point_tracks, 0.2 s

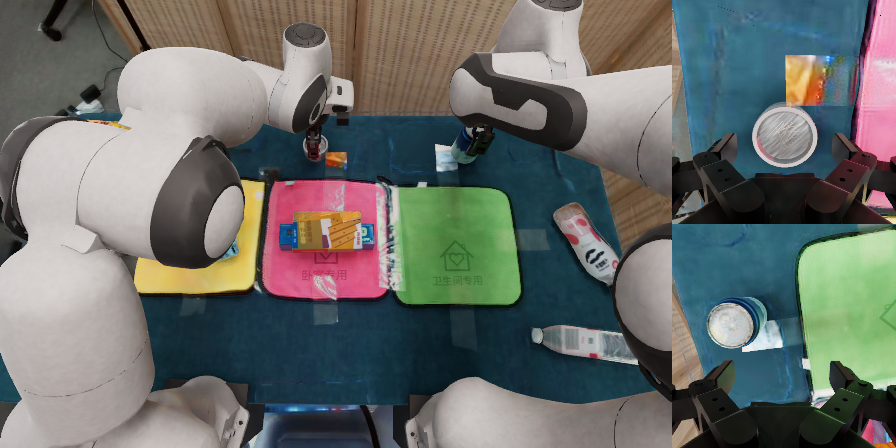R 287 -188 822, 0 34 94, -17 93 -34, 84. L -51 -205 959, 0 34 94, -1 94 -34, 85. Camera 880, 0 -34 -94
0: (494.3, 97.6, 0.710)
1: (473.7, 113.9, 0.840)
2: (471.1, 156.0, 0.805)
10: (312.4, 110.6, 0.846)
11: (314.7, 159.4, 0.941)
12: (315.7, 122.4, 0.977)

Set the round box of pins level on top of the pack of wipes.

0: (494.4, 97.8, 0.710)
1: (473.7, 114.1, 0.840)
2: (471.1, 156.2, 0.805)
10: (311.9, 112.3, 0.851)
11: (314.1, 160.7, 0.946)
12: (315.1, 123.8, 0.982)
